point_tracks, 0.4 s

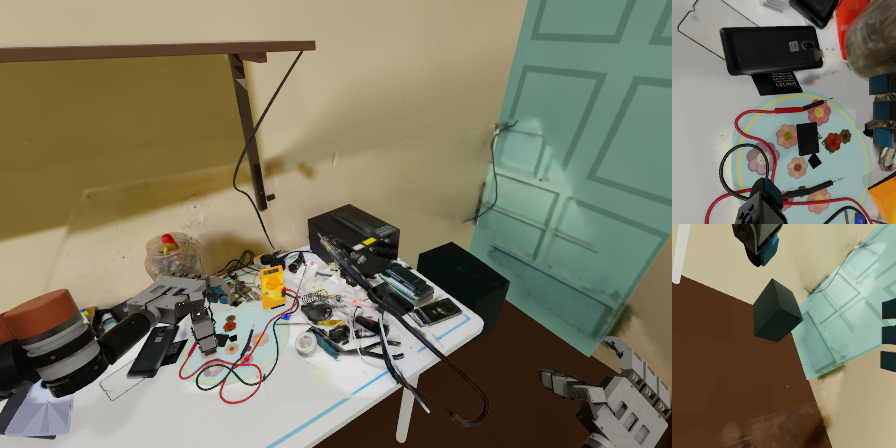R 523 339 716, -9 24 97, -99 3 -10, 141, tips -102 -34 150, -164 -201 127, -135 -219 125, -105 -236 123. L -298 249 736, 0 92 40, -39 -36 85, 131, tips -103 40 146, -149 193 134, -120 210 133, -87 222 133. Base. Camera 655, -1 -86 -51
0: (620.6, 389.0, 0.600)
1: (602.7, 372.4, 0.724)
2: (536.2, 378.2, 0.708)
3: (-0.102, -0.034, 0.150)
4: (-0.164, -0.201, 0.127)
5: (-0.135, -0.219, 0.125)
6: (-0.105, -0.236, 0.123)
10: (197.1, 288.5, 0.688)
11: (205.0, 312.7, 0.800)
12: (207.7, 355.7, 0.672)
13: (-0.103, 0.040, 0.146)
14: (-0.149, 0.193, 0.134)
15: (-0.120, 0.210, 0.133)
16: (-0.087, 0.222, 0.133)
base: (0.000, 0.000, 0.000)

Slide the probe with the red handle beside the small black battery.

0: (620.6, 389.0, 0.600)
1: (602.7, 372.4, 0.724)
2: (536.1, 378.2, 0.708)
6: (-0.105, -0.237, 0.123)
10: (202.5, 279.7, 0.685)
11: (208.4, 304.3, 0.800)
12: (214.8, 348.4, 0.665)
13: (-0.104, 0.038, 0.147)
14: (-0.153, 0.199, 0.131)
15: (-0.124, 0.216, 0.130)
16: (-0.091, 0.228, 0.130)
